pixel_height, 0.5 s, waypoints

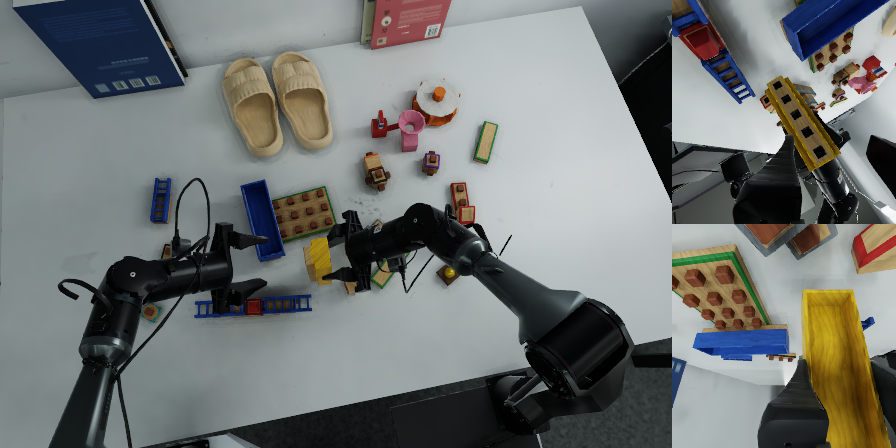R -11 817 179, -70 70 -12, 16 -1 -99, 52. L -125 753 165, 68 67 30, 8 -48 87, 67. Camera 930, 0 96 29, 100 0 0

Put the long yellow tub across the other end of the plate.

R332234142555472475487 L221258209537511538501
